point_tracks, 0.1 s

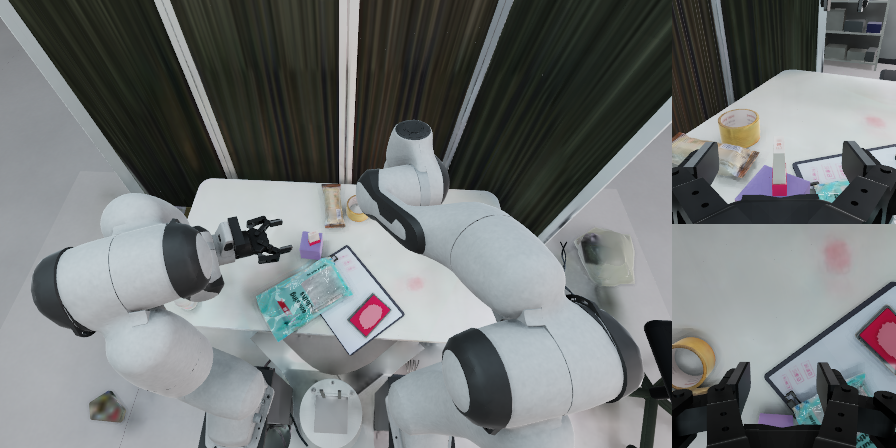R 155 -22 992, 1 50 87, -4 86 -50, 46. L -151 32 1065, 90 -20 39, 38 80 -46, 85. Camera 1120, -1 -50 -87
0: (398.3, 190.6, 0.888)
1: (391.8, 205.8, 1.008)
2: (392.7, 226.4, 0.975)
10: (244.5, 243.9, 1.019)
11: (290.7, 249.7, 1.041)
12: (279.6, 220.7, 1.089)

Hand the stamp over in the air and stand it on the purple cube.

done
